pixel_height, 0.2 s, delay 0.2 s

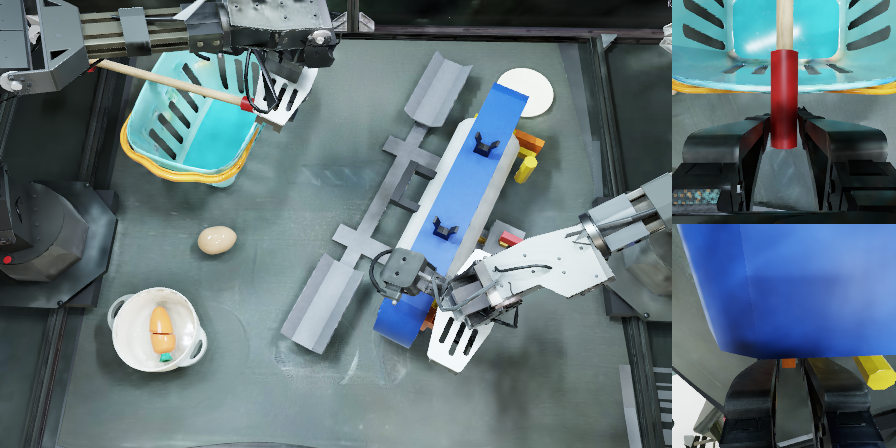R 153 778 148, -2 100 -1, 48 2 88, 12. L -93 708 450, -31 95 10, 32 1 95, 20. Camera 855, -1 93 36, 100 1 0

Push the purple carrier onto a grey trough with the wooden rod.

R498348090501500498488 L277111147500500500480
